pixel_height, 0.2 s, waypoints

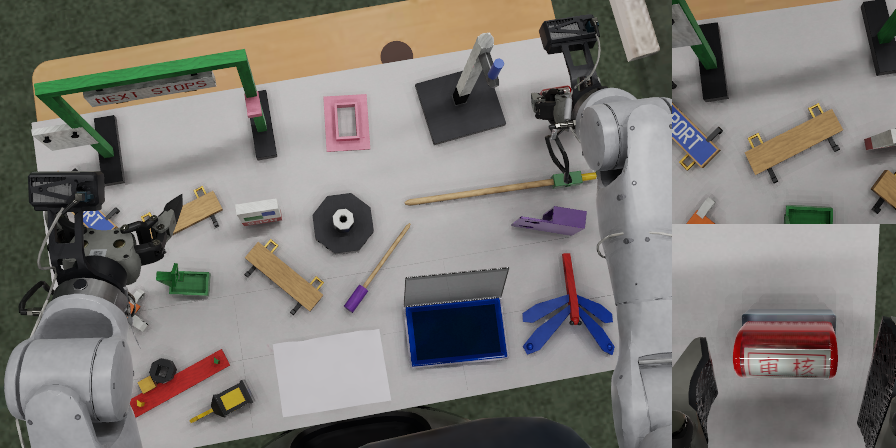R 316 1144 382, -10 87 48, 99 2 17, 64. L -243 928 188, 0 58 82, 100 -3 2, 121. Camera 1186, 0 99 17, 100 0 0

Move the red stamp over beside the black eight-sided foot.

R556095041500499500499
